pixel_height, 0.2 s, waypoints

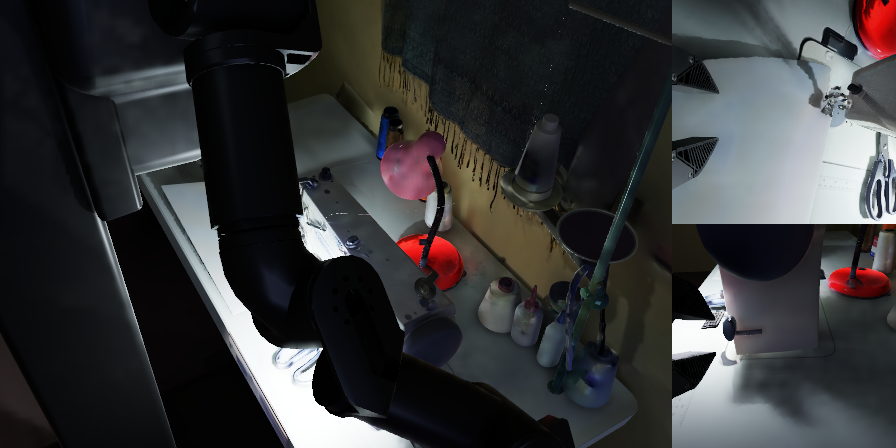R 113 900 531, -32 61 72, 28 79 -55, 29. L -176 949 1050, 39 83 -41, -72 -1 -70, 40. Camera 1006, 0 69 73, 100 0 0

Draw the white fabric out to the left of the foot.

R415425107500500500499 L222202053511491511506
